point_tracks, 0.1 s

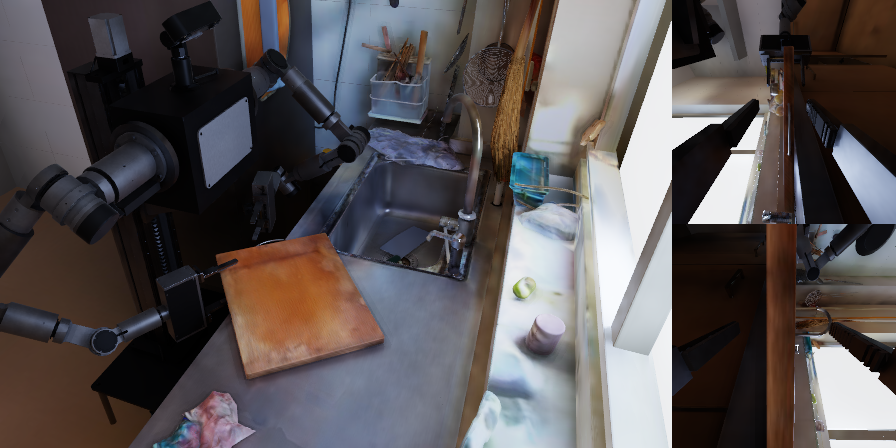R -240 131 1243, 77 -36 53, 0 -83 -56, 92. L -218 14 1401, -9 57 -82, 0 82 57, 49. Camera 822, 0 -83 -56
0: (188.2, 301.3, 1.179)
1: (237.0, 296.7, 1.275)
2: (232.0, 260.5, 1.212)
10: (263.5, 204.8, 1.498)
11: (255.3, 239.5, 1.420)
12: (253.0, 218.4, 1.381)

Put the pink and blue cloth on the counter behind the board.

0: (168.0, 305.9, 1.166)
1: (219.4, 302.0, 1.259)
2: (213.8, 265.4, 1.197)
10: (263.5, 204.8, 1.499)
11: (255.3, 239.6, 1.421)
12: (253.0, 218.2, 1.380)
